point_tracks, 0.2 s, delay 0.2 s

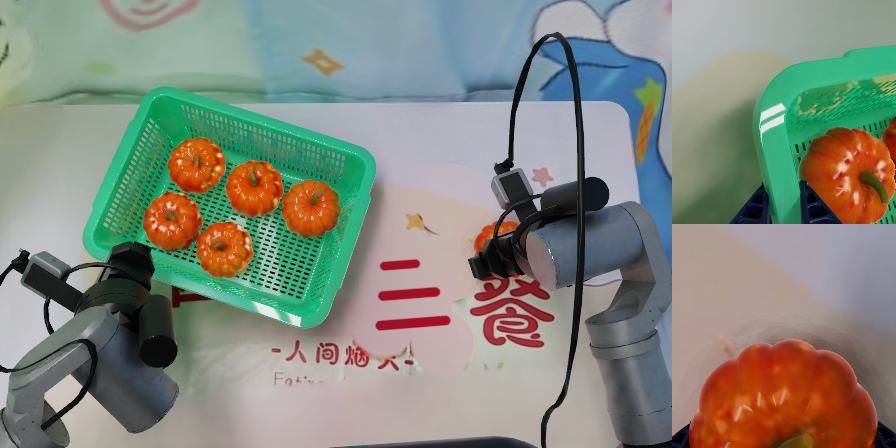R 245 37 1015, -13 0 99, 94 -33 12, 86. L -288 51 941, -29 -34 89, 48 -86 -18, 18. Camera 1023, 0 -26 -97
0: (539.2, 253.5, 0.896)
1: (471.6, 261.8, 1.009)
2: (537.9, 237.6, 1.022)
10: (123.5, 301.0, 0.834)
11: (127.8, 249.7, 0.937)
12: (116.0, 273.5, 0.944)

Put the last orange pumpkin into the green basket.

0: (525.5, 248.6, 0.859)
1: (460.9, 261.8, 0.970)
2: (515.6, 232.7, 0.984)
10: (123.4, 300.8, 0.834)
11: (126.0, 253.0, 0.938)
12: (117.6, 270.0, 0.943)
